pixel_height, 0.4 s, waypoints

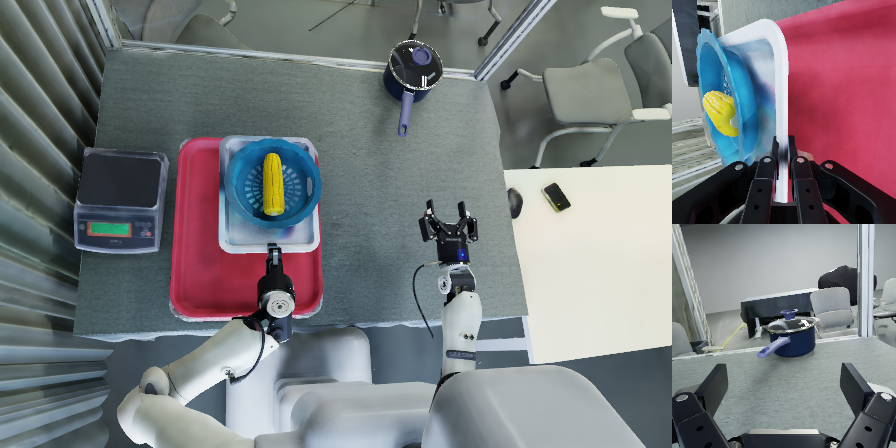R 469 958 372, -7 1 100, 99 14 6, 88. L 46 984 232, -5 61 79, 4 79 -61, 11. Camera 1140, 19 94 29, 98 -19 0

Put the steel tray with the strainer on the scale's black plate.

L272248161501500500489
